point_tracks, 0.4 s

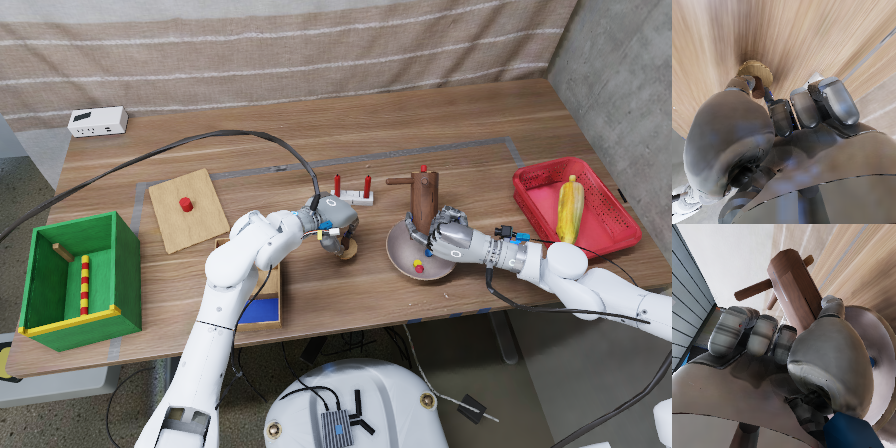R 202 -25 905, -27 -74 61, 93 -4 36, 57, tips -55 -130 235, -54 -200 236, -20 -142 134, 1 -143 131, 21 -149 124. L 19 44 910, 0 51 86, 36 -80 48, 15, tips -61 153 217, -62 178 218, -32 149 122, -11 150 120, 9 156 113. Camera 850, 0 -54 -84
0: (451.0, 255.6, 0.831)
1: (412.1, 213.6, 0.891)
2: (441.6, 212.4, 0.919)
3: (-0.055, -0.130, 0.235)
4: (-0.054, -0.200, 0.236)
5: (-0.020, -0.142, 0.134)
6: (0.001, -0.143, 0.131)
7: (0.021, -0.149, 0.124)
10: (345.5, 215.5, 0.807)
11: (347.1, 237.4, 0.918)
12: (341.6, 250.3, 0.902)
13: (-0.061, 0.153, 0.217)
14: (-0.062, 0.178, 0.218)
15: (-0.032, 0.149, 0.122)
16: (-0.011, 0.150, 0.120)
17: (0.009, 0.156, 0.113)

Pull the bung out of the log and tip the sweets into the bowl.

0: (450.9, 255.7, 0.831)
1: (420.6, 213.3, 0.899)
2: (433.4, 212.8, 0.911)
4: (-0.053, -0.200, 0.236)
10: (346.6, 221.3, 0.821)
11: (350.4, 237.9, 0.939)
12: (340.3, 261.0, 0.908)
13: (-0.067, 0.142, 0.220)
14: (-0.067, 0.189, 0.220)
17: (0.009, 0.157, 0.113)
